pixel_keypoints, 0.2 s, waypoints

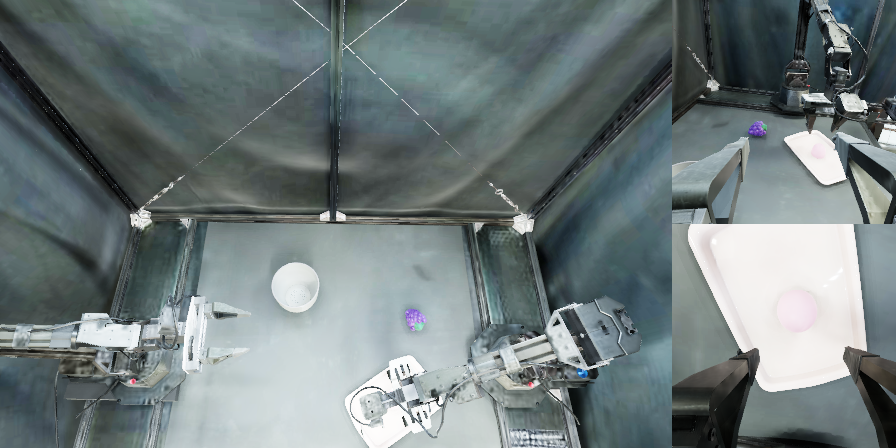R 156 410 970, -8 46 88, -27 -86 43, 67. L -187 221 838, 100 -6 3, 7 82 -57, 67. Camera 1135, 2 -46 -89

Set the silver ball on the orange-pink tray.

R580750482573790481559728485 L351666500
